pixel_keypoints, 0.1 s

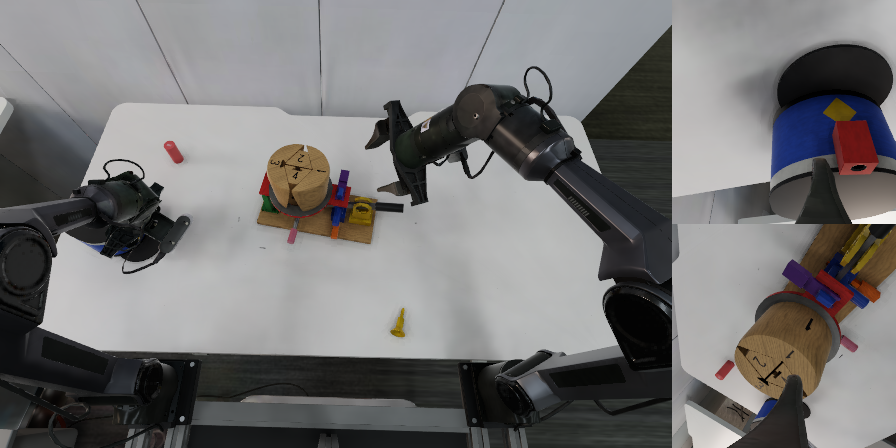R 77 -101 594, -47 14 87, 27 96 -1, 71. L -423 6 714, -48 20 86, -38 83 -41, 47. Camera 765, 2 -44 -90

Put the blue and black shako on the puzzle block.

R592378500537377500551451500 L300490522292526519310492516
